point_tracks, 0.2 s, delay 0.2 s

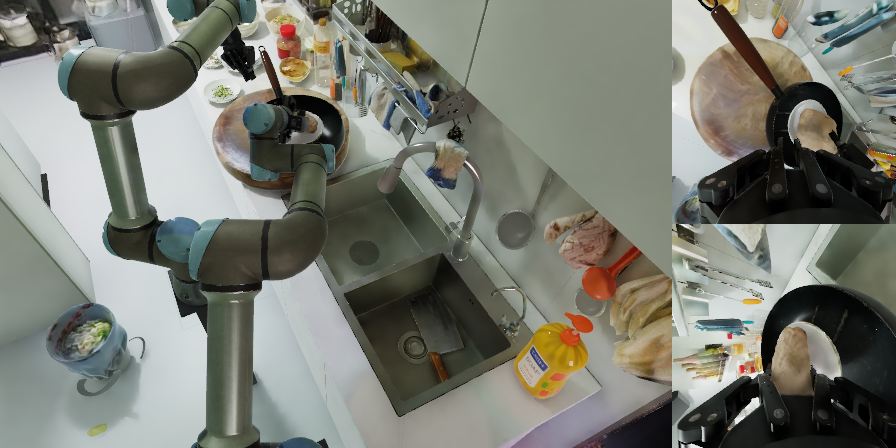R -134 -323 1433, 19 -20 96, -16 96 23, 54. L -272 -464 1445, 37 72 58, 80 8 -60, 20. Camera 1334, 0 -62 -79
0: (281.0, 119.5, 1.318)
1: (294.5, 108.2, 1.425)
2: (291.2, 132.3, 1.442)
10: (230.0, 39.5, 1.375)
11: (253.7, 75.3, 1.433)
12: (245.0, 76.8, 1.457)

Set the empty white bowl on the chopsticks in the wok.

0: (281.4, 120.1, 1.319)
1: (294.2, 114.4, 1.430)
2: (292.4, 127.5, 1.439)
10: (230.0, 39.5, 1.375)
11: (253.6, 75.3, 1.433)
12: (245.1, 76.8, 1.457)
